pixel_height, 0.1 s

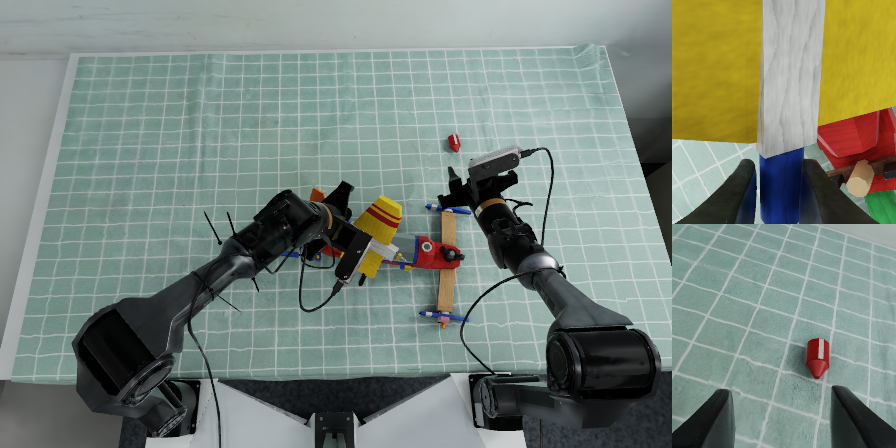R 252 785 416, -14 48 87, 94 -21 27, 40. L 9 769 296, 28 90 33, -48 43 -76, 17. Camera 928, 0 93 36, 100 0 0

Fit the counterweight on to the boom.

R466164122498505506501 L340223159500500500486
